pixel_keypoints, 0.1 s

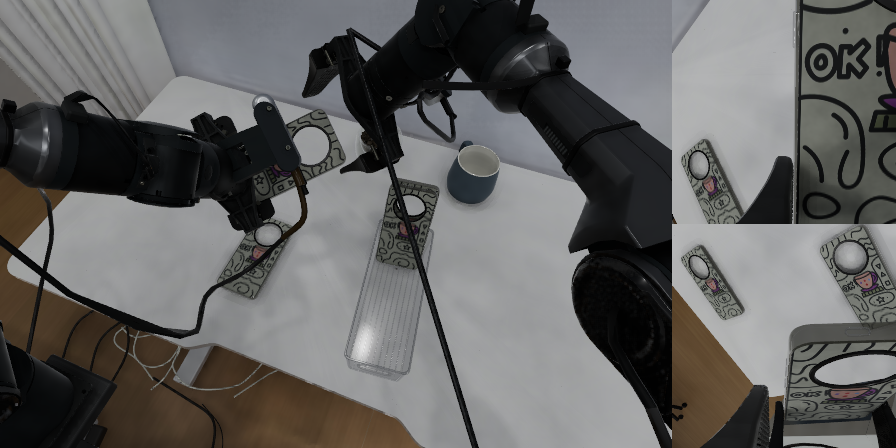R -4 -117 529, -51 24 82, 43 90 0, 98. L -115 -64 571, 13 -7 99, 43 90 1, 80. Camera 713, 0 -54 -84

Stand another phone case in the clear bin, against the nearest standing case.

R557281500476291500518424500 L376420499429473499399382499
